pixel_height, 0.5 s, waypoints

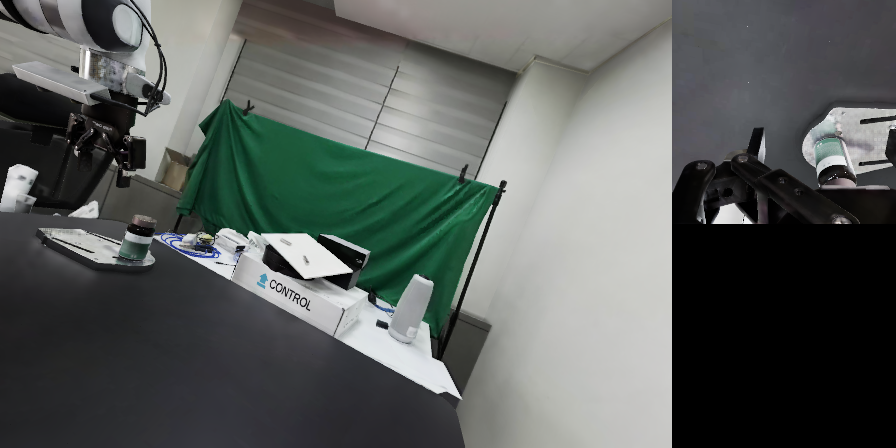R -444 110 532, 4 97 23, -99 1 14, 84. Camera 349, 2 4 100, 93 -37 0

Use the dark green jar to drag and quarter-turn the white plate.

R140205180530472502500
